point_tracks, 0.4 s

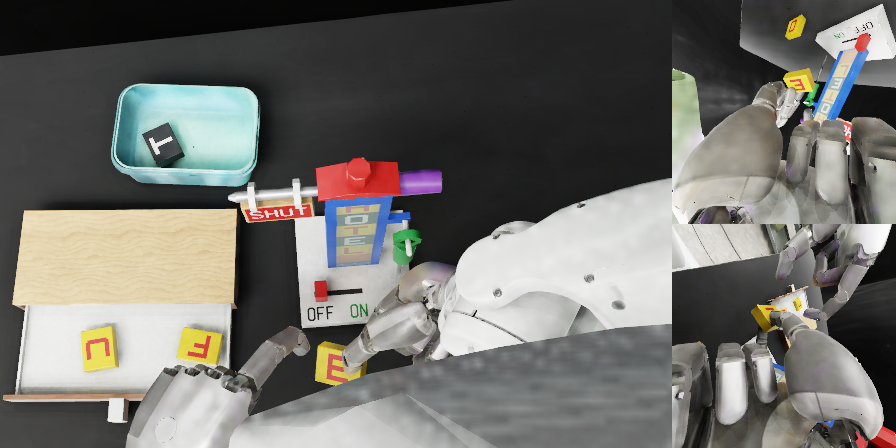R 17 129 711, -66 64 39, -40 14 -91, 13, tips -41 -85 194, -41 -105 194, -24 -79 96, -4 -83 91, 16 -88 80. L -32 146 680, 67 -15 73, -18 -98 -4, 51, tips -49 65 199, -48 125 199, -25 76 99, -5 79 94, 14 82 84. Camera 871, 0 -31 -95
0: (444.6, 282.2, 0.664)
1: (360.1, 354.6, 0.726)
2: (346.9, 365.4, 0.695)
3: (-0.041, -0.085, 0.194)
4: (-0.041, -0.105, 0.194)
5: (-0.024, -0.079, 0.096)
6: (-0.004, -0.083, 0.091)
7: (0.016, -0.088, 0.080)
10: (192.9, 432.0, 0.593)
11: (293.3, 347.5, 0.679)
12: (307.2, 423.7, 0.682)
13: (-0.049, 0.065, 0.199)
14: (-0.048, 0.125, 0.199)
15: (-0.025, 0.076, 0.099)
16: (-0.005, 0.079, 0.094)
17: (0.014, 0.082, 0.084)

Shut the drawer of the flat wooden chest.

0: (425.6, 292.3, 0.674)
1: (344.9, 358.9, 0.740)
2: (337.5, 375.4, 0.714)
10: (176.8, 434.7, 0.600)
11: (278.4, 373.9, 0.692)
12: (284.4, 412.5, 0.692)
13: (-0.041, 0.083, 0.193)
14: (-0.041, 0.104, 0.193)
